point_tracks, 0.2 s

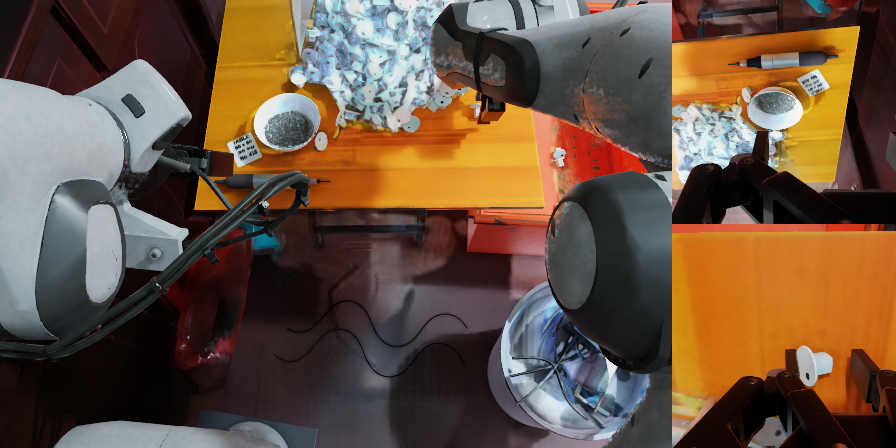R 260 -205 913, 8 39 92, -5 92 -38, 45. L -180 -75 630, 14 -8 99, -99 -10 13, 88. Camera 810, -9 -39 -92
0: (497.9, 61.2, 0.803)
1: (482.8, 92.0, 0.926)
2: (485.1, 123.0, 0.901)
10: (135.8, 157.4, 0.512)
11: (145.1, 157.9, 0.637)
12: (229.9, 165.6, 0.623)

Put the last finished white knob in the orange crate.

0: (495.9, 61.9, 0.810)
1: (482.0, 92.3, 0.933)
2: (483.8, 123.1, 0.908)
10: (135.8, 157.4, 0.512)
11: (144.9, 157.9, 0.637)
12: (230.2, 165.6, 0.623)
